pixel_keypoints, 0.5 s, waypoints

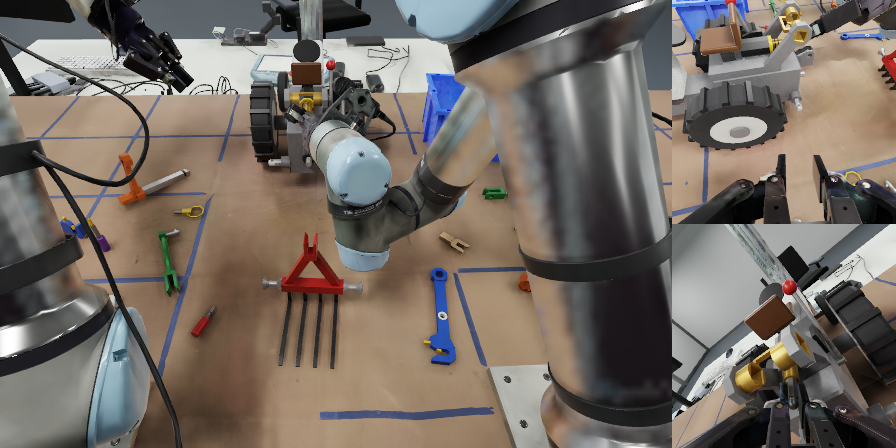R -51 -200 743, -26 -46 85, 78 42 47, 12. L -299 -277 759, 66 62 42, -17 67 -72, 26. Camera 562, 1 -71 -70

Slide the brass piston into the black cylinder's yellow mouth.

R488367506469337509477346502 L294213500343295503352283497
